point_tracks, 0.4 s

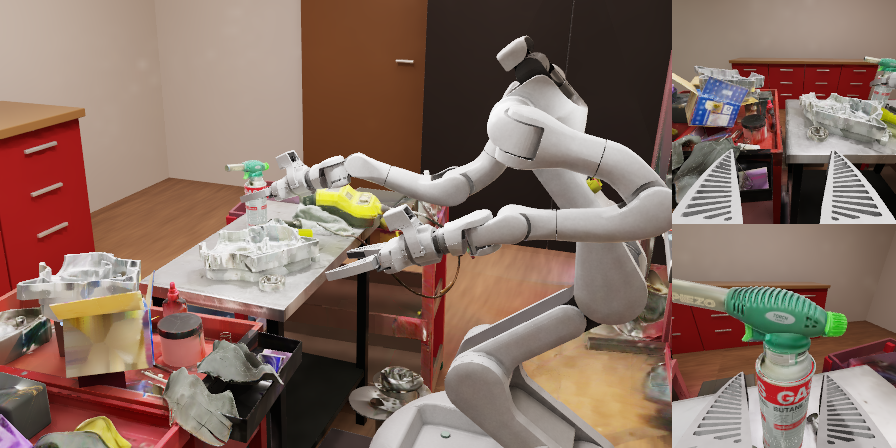R -249 -91 2221, -74 17 65, 60 -28 75, 98. L 12 93 1638, -86 23 45, 37 -33 87, 119. Camera 797, 0 -94 -34
0: (282.5, 187.0, 2.142)
1: (242.6, 199.5, 2.177)
2: (268.7, 190.1, 2.265)
10: (388.0, 253.6, 1.584)
11: (351.8, 253.8, 1.699)
12: (329.8, 276.5, 1.578)

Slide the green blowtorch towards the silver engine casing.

0: (282.3, 187.0, 2.141)
1: (249.2, 197.0, 2.197)
2: (262.1, 192.4, 2.241)
